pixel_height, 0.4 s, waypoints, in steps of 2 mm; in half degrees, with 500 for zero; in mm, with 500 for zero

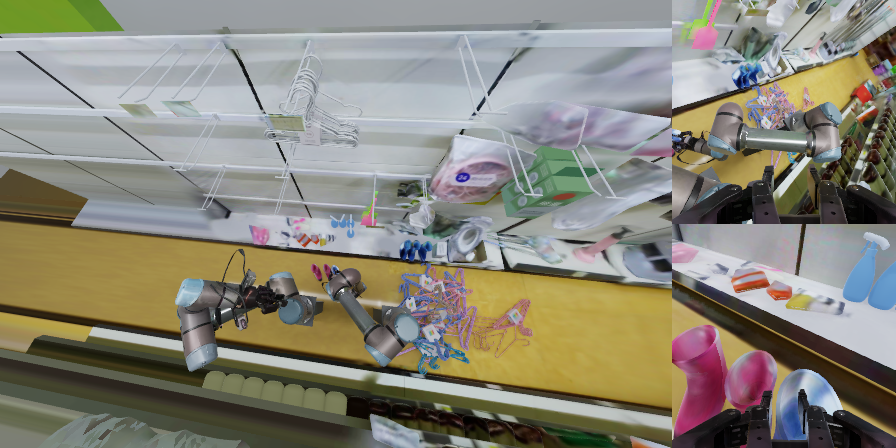R -134 1728 248, -34 62 71, 88 -7 48, 29. L -253 767 1, 70 71 -8, 55 -61 -58, 36. Camera 1898, -6 92 38, 100 6 0

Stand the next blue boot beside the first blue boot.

R334270109512500506515 L283301566500500500501
